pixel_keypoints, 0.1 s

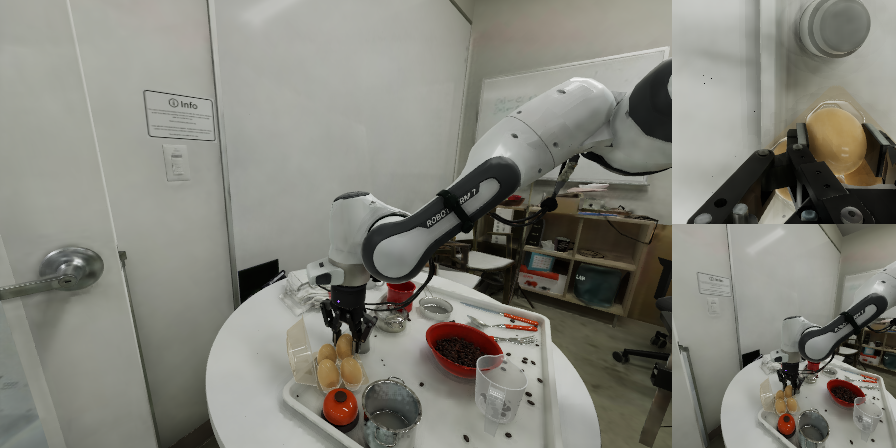R 23 273 609, -2 97 26, 83 16 -53, 43. Camera 480, 2 -97 -25

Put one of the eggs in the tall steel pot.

R519573442513648426521654460
